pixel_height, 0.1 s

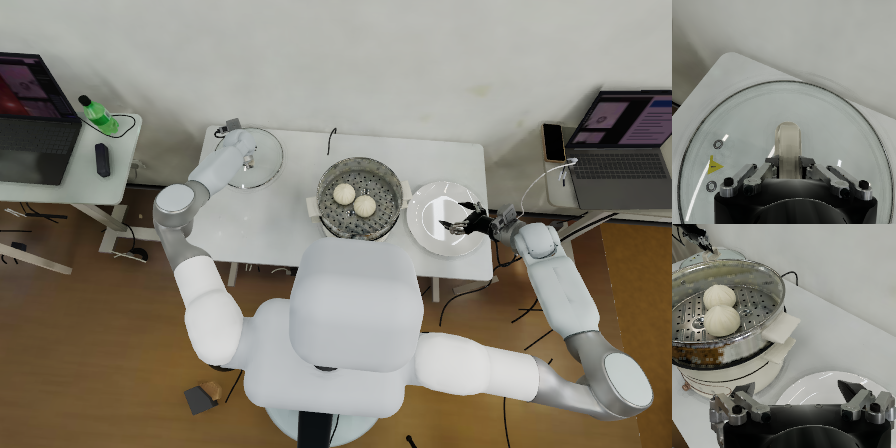R 380 1088 443, -49 67 56, 76 0 65, 90. L -343 1269 779, -18 87 46, 93 0 36, 22. Camera 1359, 1 94 35, 100 -1 0

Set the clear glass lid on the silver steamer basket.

R451212273500501500501 L245150091500500500478
